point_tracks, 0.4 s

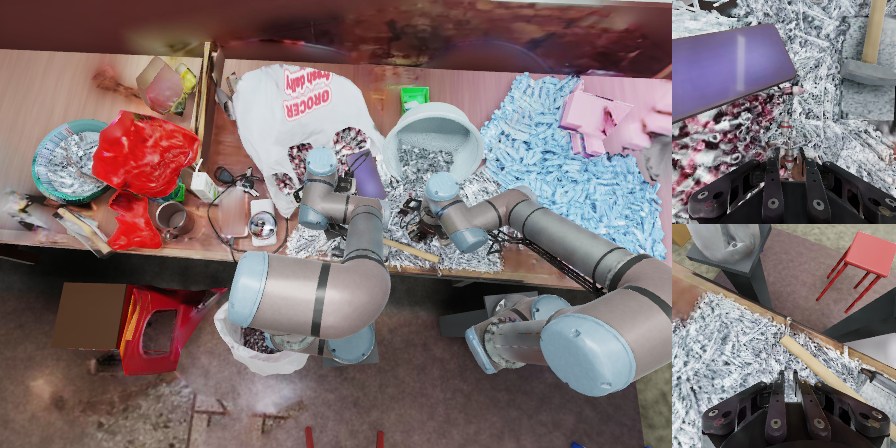R 277 47 1211, 8 44 89, -92 37 -10, 15. L -34 -70 1256, 0 27 96, -9 96 -26, 31. Camera 1208, 0 -27 -96
0: (431.9, 221.8, 1.103)
1: (431.7, 237.2, 1.212)
2: (421.4, 241.5, 1.209)
10: (324.3, 188.5, 1.141)
11: (324.5, 209.4, 1.250)
12: (326.1, 194.3, 1.263)

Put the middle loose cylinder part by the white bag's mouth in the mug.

0: (431.8, 221.5, 1.104)
1: (429.4, 238.1, 1.212)
2: (423.5, 240.6, 1.210)
10: (324.4, 188.2, 1.139)
11: (325.2, 204.6, 1.252)
12: (325.8, 198.6, 1.257)
